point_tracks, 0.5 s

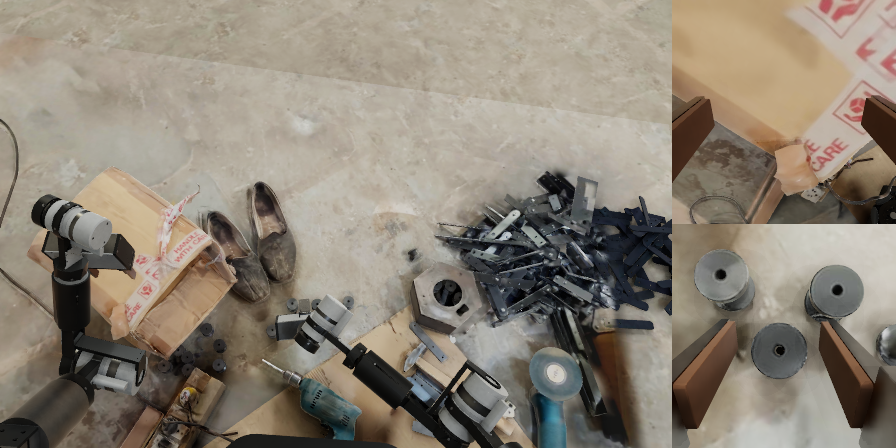R -79 238 1446, -6 -3 100, 99 -10 6, 41. L -478 106 1186, 1 43 90, 100 4 -3, 74. Camera 1445, 1 -45 -89
0: (306.1, 324.6, 1.326)
1: (294.1, 315.9, 1.444)
2: (317.3, 313.5, 1.448)
10: (90.7, 251.4, 1.078)
11: (135.2, 274.0, 1.184)
12: (92.0, 272.2, 1.187)

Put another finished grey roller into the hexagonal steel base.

0: (306.8, 327.9, 1.345)
1: (294.8, 319.2, 1.463)
2: (318.0, 316.7, 1.466)
